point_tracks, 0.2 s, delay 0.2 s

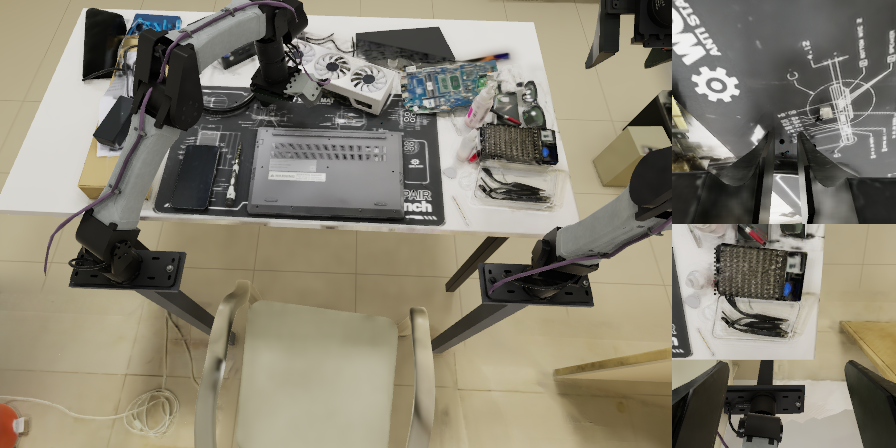R 445 -259 630, 2 -5 100, 100 1 -2, 87. L -163 -297 971, 3 46 89, -38 83 -41, 16. Camera 773, 1 -42 -91
0: (686.3, 23.9, 0.510)
1: (586.5, 57.9, 0.631)
2: (656.1, 58.0, 0.629)
10: (258.3, 59.7, 0.864)
11: (264.9, 105.8, 0.964)
12: (271.7, 95.2, 0.979)

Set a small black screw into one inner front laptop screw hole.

0: (686.4, 24.0, 0.510)
1: (586.6, 58.0, 0.631)
2: (656.1, 58.1, 0.629)
10: (258.7, 60.0, 0.865)
11: (265.4, 105.8, 0.965)
12: (272.2, 95.1, 0.980)
